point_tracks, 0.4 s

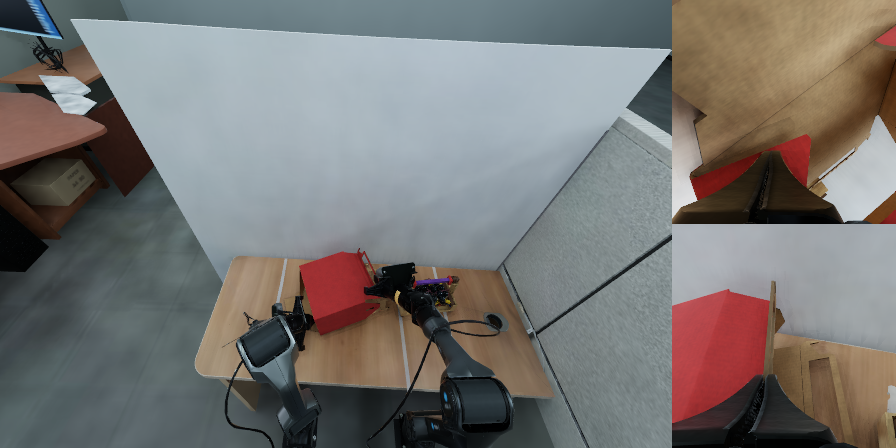R 134 176 887, -38 -18 91, 93 -7 37, 2. L -72 318 920, 61 8 79, -6 -99 15, 0. Camera 924, 3 -69 -72
0: (398.8, 293.4, 0.778)
1: (374.2, 278.6, 0.883)
2: (380.2, 277.6, 0.891)
10: (288.2, 325.8, 0.825)
11: (314.5, 315.2, 0.921)
12: (314.8, 321.4, 0.918)

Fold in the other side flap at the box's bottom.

0: (398.0, 293.6, 0.777)
1: (373.8, 278.7, 0.883)
2: (379.2, 277.9, 0.890)
10: (289.6, 325.4, 0.826)
11: (315.4, 314.7, 0.923)
12: (315.6, 320.8, 0.920)
